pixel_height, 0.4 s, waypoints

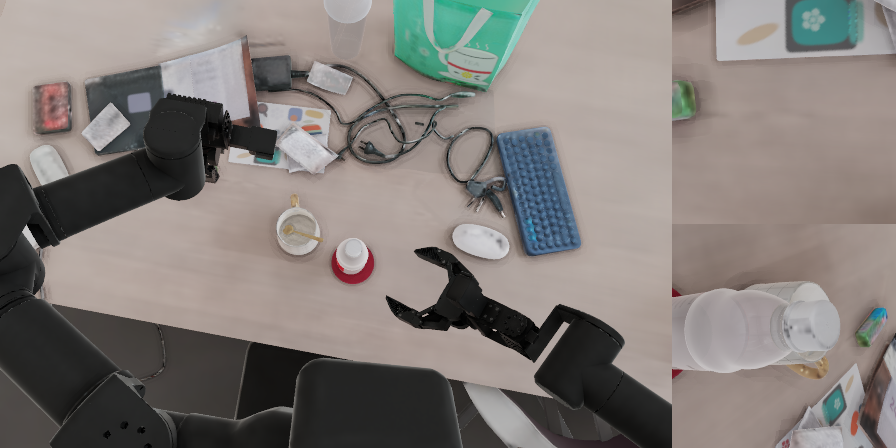R 122 1016 124, -70 57 44, 54 2 84, 96. L -235 1034 340, -8 100 3, -14 1 -99, 47. Camera 1155, 0 98 21, 100 0 0

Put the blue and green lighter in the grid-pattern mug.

R474241121499479494500 L210163092502481541501
